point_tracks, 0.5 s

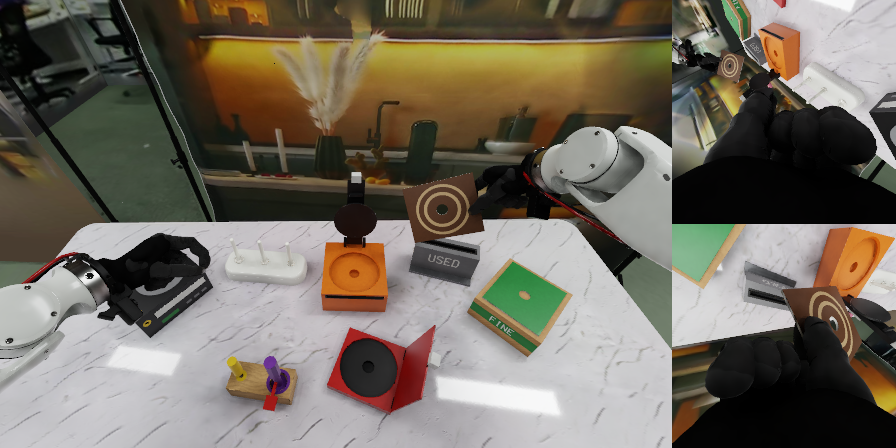R 285 -33 665, -81 44 39, -35 18 -92, 2, tips 10 -141 185, 11 -163 187, 10 -130 121, 20 -128 110, 29 -125 98. L -236 69 564, 98 17 12, -6 -35 94, 0, tips -23 156 175, -29 170 178, -16 137 116, -2 136 108, 9 134 100. Camera 702, -2 -71 -71
0: (527.0, 181.3, 0.618)
1: (468.2, 208.0, 0.675)
2: (468.7, 209.3, 0.655)
3: (0.010, -0.141, 0.185)
4: (0.011, -0.163, 0.187)
5: (0.010, -0.130, 0.121)
6: (0.020, -0.128, 0.110)
7: (0.029, -0.125, 0.098)
10: (137.0, 251.3, 0.549)
11: (208.3, 259.4, 0.573)
12: (204.6, 264.5, 0.554)
13: (-0.023, 0.156, 0.175)
14: (-0.029, 0.170, 0.178)
15: (-0.016, 0.137, 0.116)
16: (-0.002, 0.136, 0.108)
17: (0.009, 0.134, 0.100)

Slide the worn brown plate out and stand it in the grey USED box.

0: (514.3, 162.1, 0.608)
1: (467.9, 203.0, 0.679)
2: (467.4, 205.5, 0.662)
4: (0.010, -0.163, 0.187)
10: (127.0, 278.9, 0.578)
11: (189.9, 280.8, 0.573)
12: (183.3, 283.9, 0.553)
13: (-0.023, 0.156, 0.174)
